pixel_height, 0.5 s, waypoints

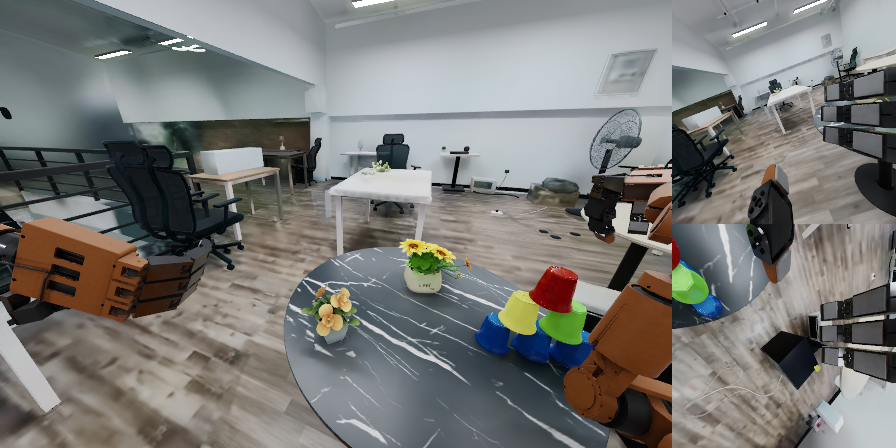R 654 224 469, 0 100 0, -97 0 25, 74, tips -132 -45 138, -176 -128 131, -154 -158 128, -129 -184 115. L -402 273 420, -26 19 94, 90 -29 31, 87, tips -133 50 136, -179 148 125, -153 175 125, -127 201 113. Base. Camera 515, 0 38 92, 100 1 0

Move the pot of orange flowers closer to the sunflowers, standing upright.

R626235291500500500499t500499499i501500500m501500500r500500500 L151268242500500500499t500500500i499500500m500500500r501499500 B525503493
